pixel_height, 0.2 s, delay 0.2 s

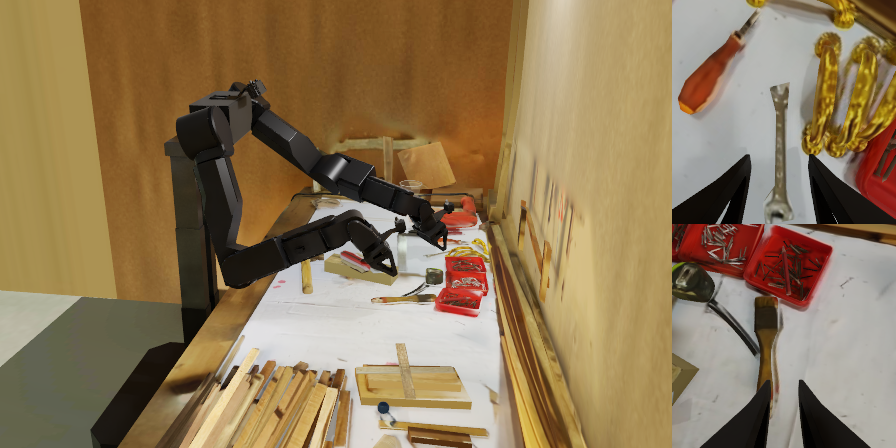R 149 701 1563, 61 79 4, 8 -1 -100, 21. L 329 773 1920, 47 85 25, 47 0 -89, 43. Camera 807, 0 34 94, 100 0 0

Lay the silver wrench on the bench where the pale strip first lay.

R392270106500500500501 L437251013500500502501
